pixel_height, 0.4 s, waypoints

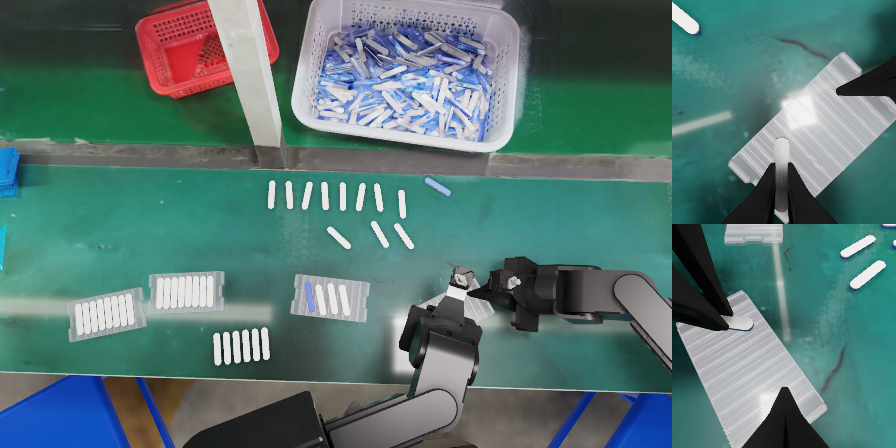R 217 878 138, -74 67 11, 14 0 99, 0. L 152 867 97, 11 91 40, 95 2 -31, 8. Camera 896, 0 96 28, 100 0 0

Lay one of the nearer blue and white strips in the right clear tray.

R475295013499500498500 L437320026498499499497
